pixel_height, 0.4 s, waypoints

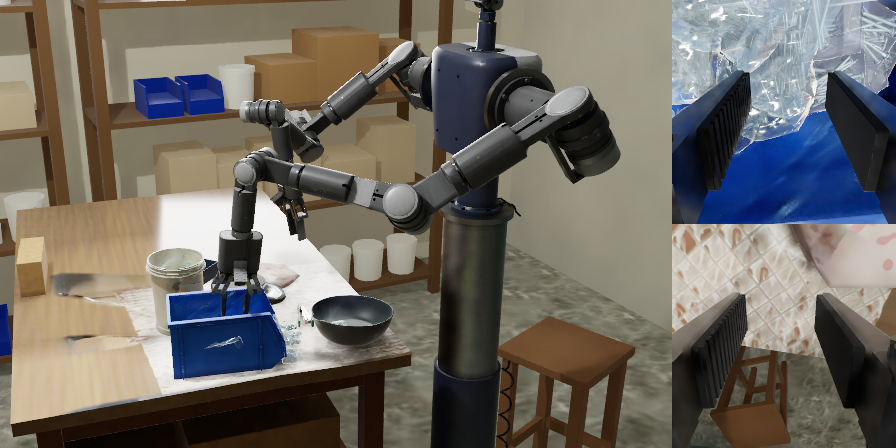R -103 754 1996, 13 99 6, -50 2 86, 38. L -224 790 1595, -13 99 9, -97 -11 -22, 41. Camera 908, 0 34 94, 100 0 0

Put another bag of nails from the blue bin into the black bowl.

R297233154500500500502 L237320095500501501495
